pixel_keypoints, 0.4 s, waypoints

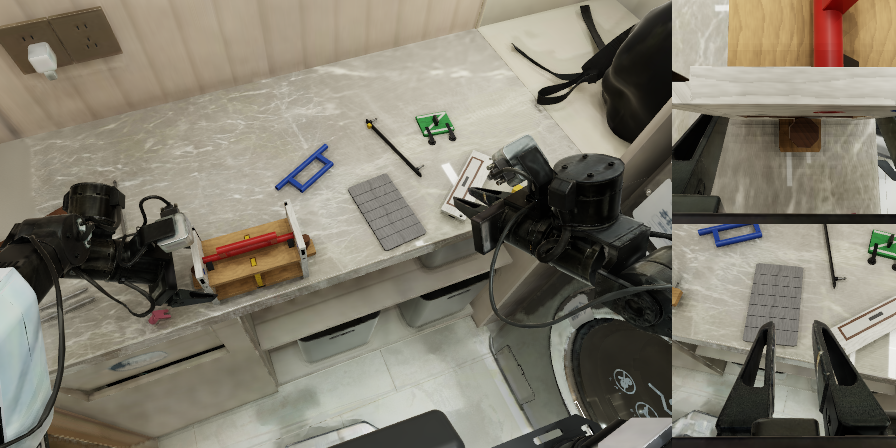R 177 -34 588, -46 -36 81, 85 -46 27, 24. L -210 72 695, 67 17 72, 32 81 -49, 90. Camera 675, 0 -52 -85

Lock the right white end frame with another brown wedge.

R708513498618474497646451499 L288570486370599513357546481
